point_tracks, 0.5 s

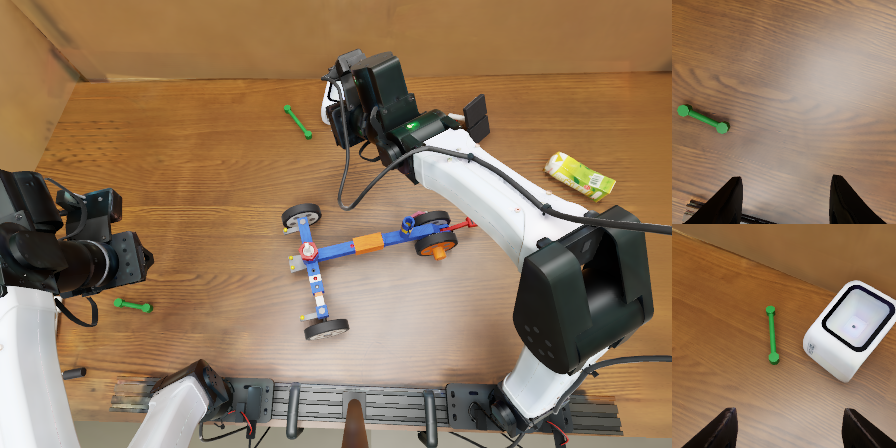R 13 -205 661, -38 -41 83, 88 -45 18, 52. L -306 59 554, -5 8 100, 97 -23 6, 40. Camera 748, -5 -38 -92
0: (374.2, 122.2, 0.562)
1: (325.7, 118.1, 0.655)
2: (360.4, 102.4, 0.668)
10: (81.2, 266.0, 0.434)
11: (152.4, 258.3, 0.556)
12: (112.6, 267.6, 0.552)

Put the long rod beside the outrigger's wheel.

0: (347.3, 131.6, 0.660)
1: (304.6, 124.8, 0.746)
2: (334.6, 107.9, 0.759)
10: (81.7, 263.5, 0.438)
11: (153.4, 255.8, 0.559)
12: (114.4, 265.5, 0.556)
